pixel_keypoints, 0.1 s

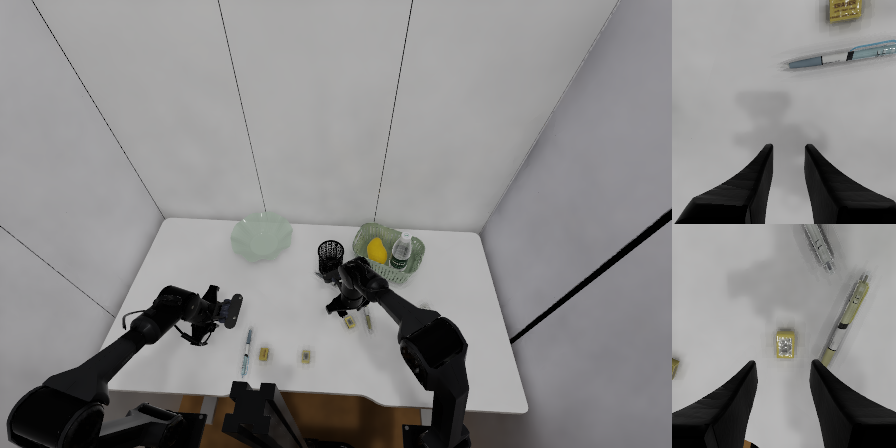R 39 244 933, -4 61 79, 89 -34 30, 42. L -318 254 870, 3 42 91, -17 89 -41, 24. Camera 965, 2 -63 -78

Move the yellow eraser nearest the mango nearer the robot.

R517600504506635504522624501 L346623477372647481368618483
